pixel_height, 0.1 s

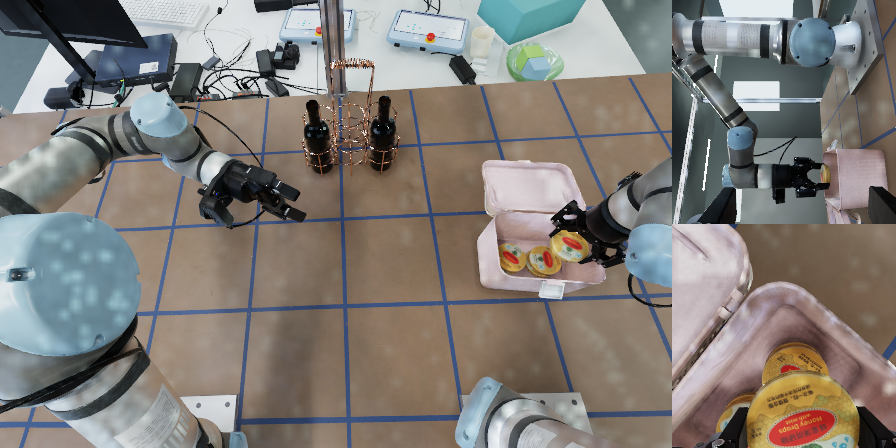R 468 661 232, 0 100 0, 57 -1 -82, 72. L -94 535 275, 89 0 -45, 0 100 0, 88. Camera 789, -5 91 41, 100 5 0

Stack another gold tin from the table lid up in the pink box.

R561251105500500500460 L302209254500500500499
